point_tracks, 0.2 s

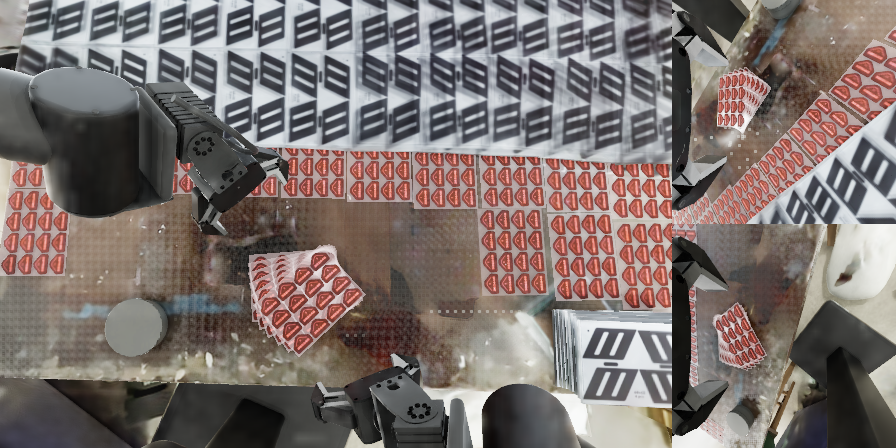R 27 213 581, -29 -2 96, -93 25 -28, 107. L -122 -25 613, 18 40 90, 75 -65 13, 107. Camera 756, 1 -14 -99
0: (390.3, 411.8, 0.466)
1: (394.2, 357.7, 0.599)
2: (313.4, 388.7, 0.563)
10: (220.1, 166.1, 0.505)
11: (287.0, 181.0, 0.621)
12: (222.2, 235.0, 0.604)

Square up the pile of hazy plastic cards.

0: (376.3, 421.0, 0.469)
1: (378.2, 361.2, 0.602)
2: (302.2, 406.7, 0.564)
10: (227.6, 169.2, 0.512)
11: (294.3, 193.6, 0.624)
12: (220.0, 231.9, 0.614)
